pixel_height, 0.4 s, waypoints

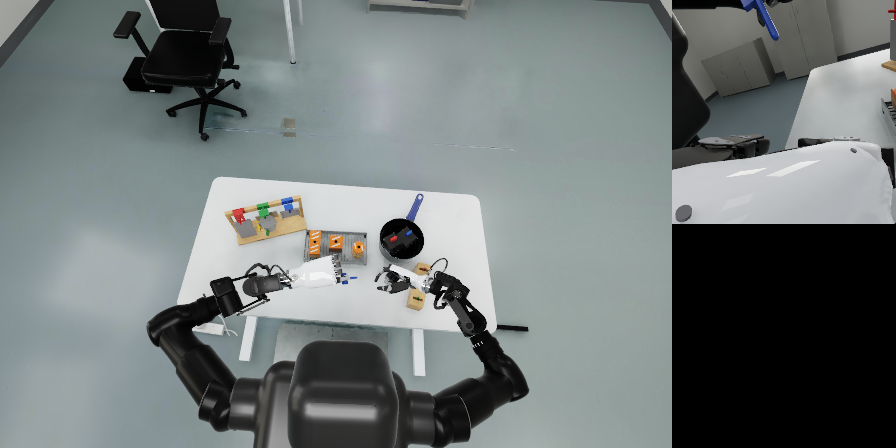R 156 1032 274, -97 10 -22, -17 33 93, 23, tips -54 116 196, -56 176 187, -63 128 153, -84 130 144, -104 131 134. L 43 919 263, 72 69 -9, 69 -72 1, 6, tips 38 134 189, 46 173 196, 56 130 159, 76 134 150, 96 137 141. Camera 1147, 2 90 43, 100 -2 0

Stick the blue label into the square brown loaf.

R377284116500500500506t500501500i500499500 L347245199471458508494t500500500i500500500
